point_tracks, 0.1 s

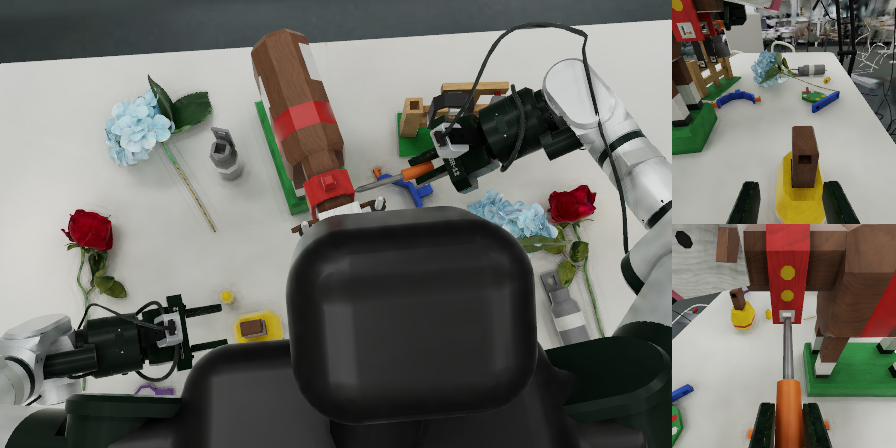R 129 -81 1024, -83 38 41, -32 -93 21, 18. L -189 161 1063, 95 -14 29, 20 96 -21, 42. Camera 1192, 0 -22 -98
0: (495.5, 136.3, 0.974)
1: (426.0, 182.0, 1.020)
2: (417.3, 159.1, 1.028)
10: (135.9, 341.4, 1.028)
11: (218.5, 346.7, 1.056)
12: (211.9, 307.2, 1.069)

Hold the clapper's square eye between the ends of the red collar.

0: (495.8, 136.6, 0.975)
1: (424.5, 177.1, 1.023)
2: (419.9, 165.1, 1.027)
10: (135.2, 352.0, 1.043)
11: (216.8, 356.9, 1.071)
12: (210.1, 317.8, 1.084)
